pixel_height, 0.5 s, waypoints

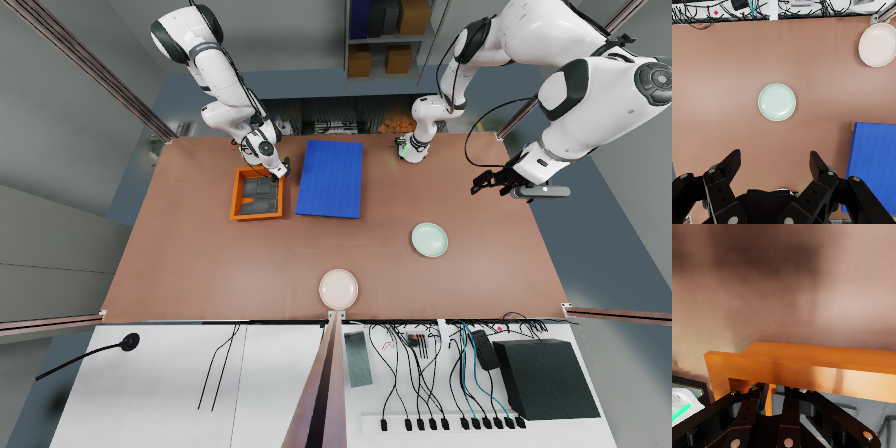R -406 1017 700, -20 96 21, 7 23 -97, 23. L 480 552 308, -1 100 2, -100 -1 5, 88. Camera 1051, -2 94 34, 100 2 0

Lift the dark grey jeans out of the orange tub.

R275177036503501501495
